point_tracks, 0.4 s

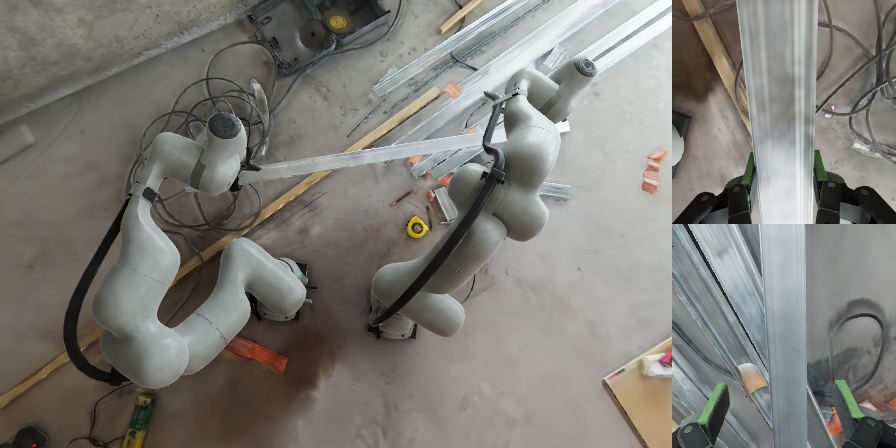R 627 -348 1231, -5 17 98, 23 96 -15, 91. L -320 -139 1067, -24 21 95, -25 -96 15, 50. Camera 1303, 0 -16 -99
0: (533.7, 109.1, 1.112)
1: (508.2, 111.6, 1.239)
2: (517.8, 140.3, 1.222)
10: (229.9, 164.0, 0.954)
11: (229.6, 168.2, 1.072)
12: (234.1, 189.4, 1.062)

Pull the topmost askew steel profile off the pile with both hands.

0: (533.4, 109.7, 1.113)
1: (508.0, 112.3, 1.240)
2: (517.7, 140.9, 1.222)
10: (231.4, 164.7, 0.955)
11: (231.8, 171.8, 1.073)
12: (234.7, 186.8, 1.065)
